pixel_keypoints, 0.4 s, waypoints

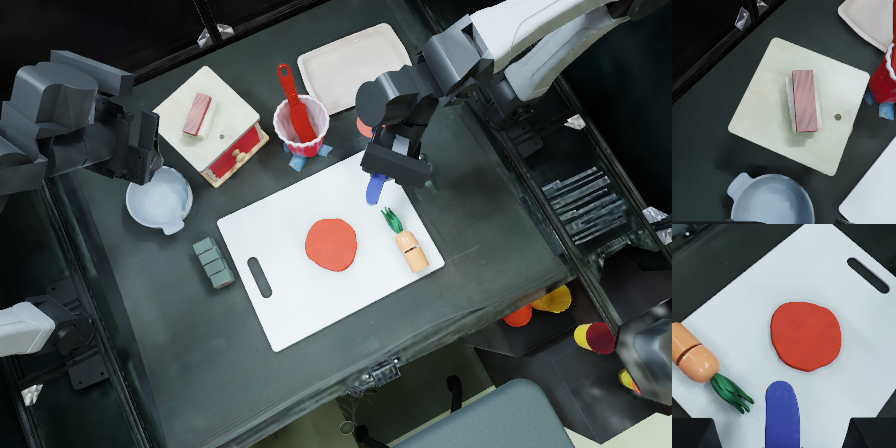R 78 -88 763, -28 68 68, -94 -35 -3, 22. L -307 -103 675, 19 -34 92, 94 34 -6, 74. Camera 852, 0 -20 -98

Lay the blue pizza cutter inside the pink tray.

R586242539544318541537305544 L244427500328415500273384500
